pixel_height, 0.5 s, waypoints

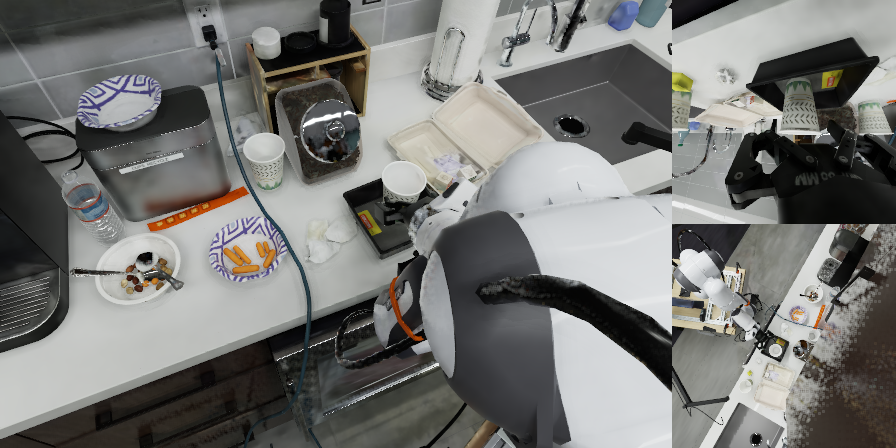R 146 651 532, -7 58 81, -100 1 -9, 88. Camera 758, 0 81 59, 100 0 0

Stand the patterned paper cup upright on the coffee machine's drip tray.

R400193071500498500500
